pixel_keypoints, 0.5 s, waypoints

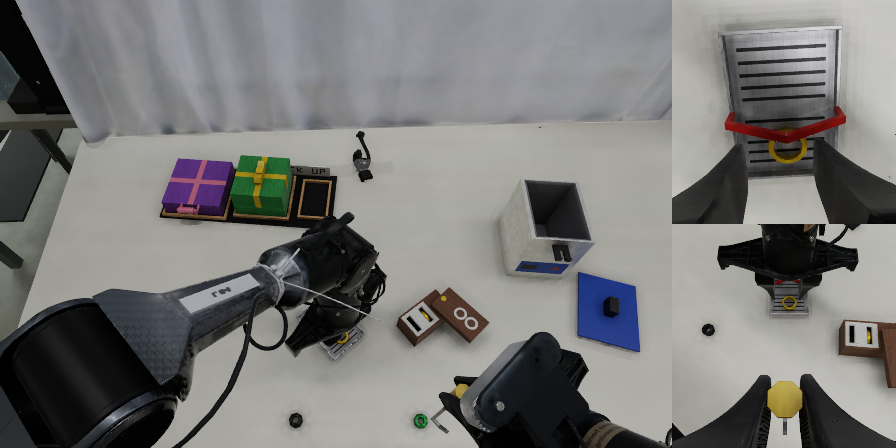R 119 165 419, -44 1 90, 75 -54 37, 14. L 1 152 640, -2 57 82, 74 -54 39, 31. Camera 655, 0 -56 -83

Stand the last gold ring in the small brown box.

R740843500617768507630746494 L503609531516642528488677527
